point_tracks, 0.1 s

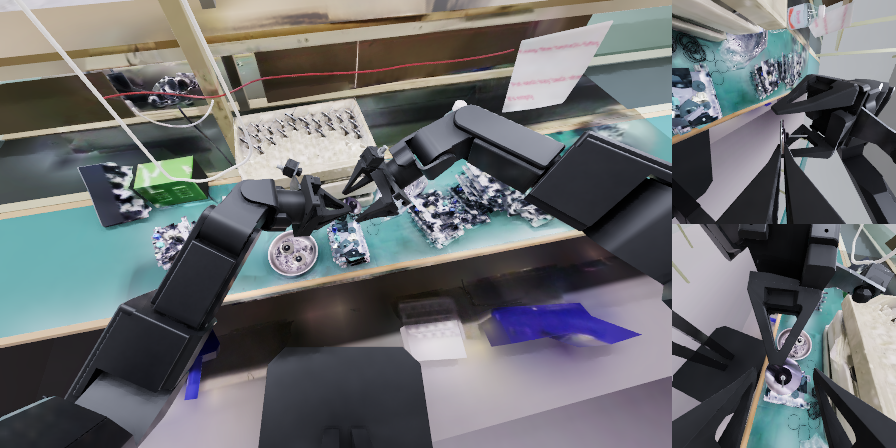R 37 -39 497, -76 52 38, -36 -83 42, 65. L 15 -28 481, 88 1 48, 41 -53 -74, 3. Base. Camera 647, -1 -50 -87
0: (407.9, 166.9, 0.451)
1: (363.3, 221.9, 0.479)
2: (346.5, 187.4, 0.515)
10: (282.0, 206.5, 0.424)
11: (346.5, 205.5, 0.472)
12: (341.4, 212.5, 0.489)
base: (0.000, 0.000, 0.000)

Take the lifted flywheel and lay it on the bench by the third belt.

0: (408.0, 167.1, 0.451)
1: (359.7, 214.3, 0.487)
2: (350.1, 194.8, 0.507)
10: (282.0, 206.4, 0.424)
11: (346.1, 205.6, 0.474)
12: (341.6, 211.7, 0.489)
